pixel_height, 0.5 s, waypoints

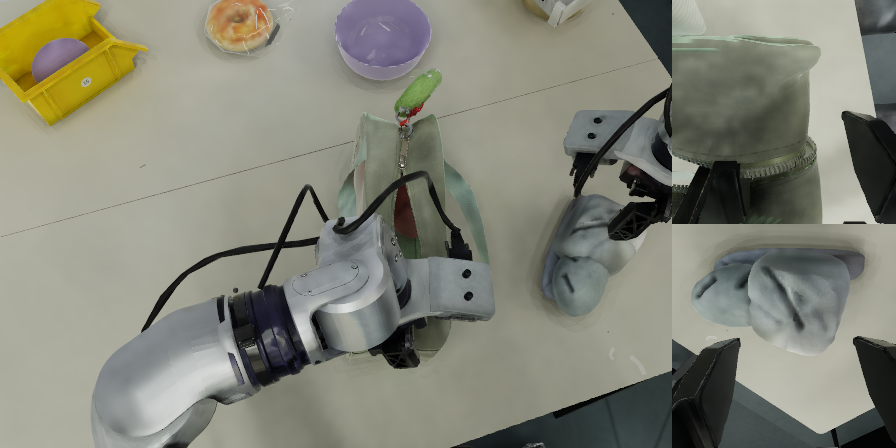R 301 567 288, -1 100 -1, 46 1 89, 65. L 68 581 154, 30 94 -13, -3 -12 -99, 46. Camera 695, 0 90 43, 100 0 0

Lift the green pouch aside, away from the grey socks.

R631207129500501498501 L406340112500500500500
